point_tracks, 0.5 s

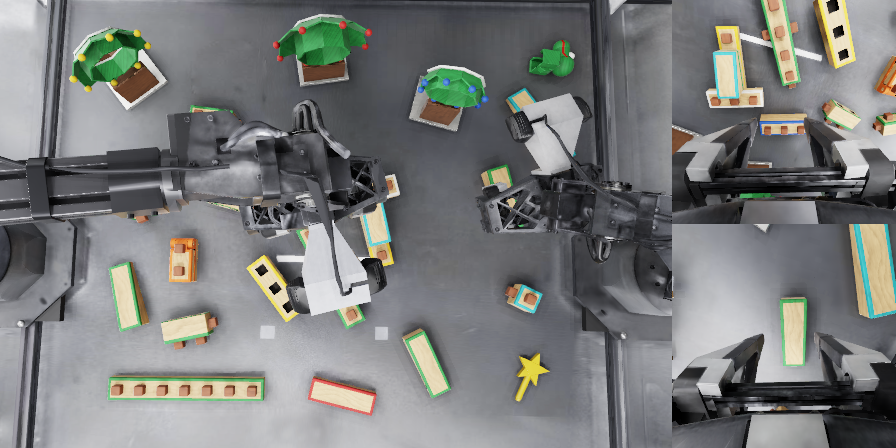R 245 -47 664, -11 -15 98, 95 -31 6, 55. L -26 -20 572, -2 10 99, -97 24 -4, 51. Camera 712, 1 -9 -100
0: (558.5, 199.7, 0.546)
1: (484.8, 199.0, 0.662)
2: (534.0, 183.0, 0.666)
10: (311.8, 191.2, 0.452)
11: (286.4, 215.0, 0.570)
12: (343.2, 200.9, 0.573)

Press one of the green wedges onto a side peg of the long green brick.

0: (558.6, 200.5, 0.551)
1: (486.8, 199.7, 0.667)
2: (536.1, 183.2, 0.670)
10: (312.1, 191.1, 0.453)
11: (286.2, 215.0, 0.570)
12: (343.7, 200.9, 0.573)
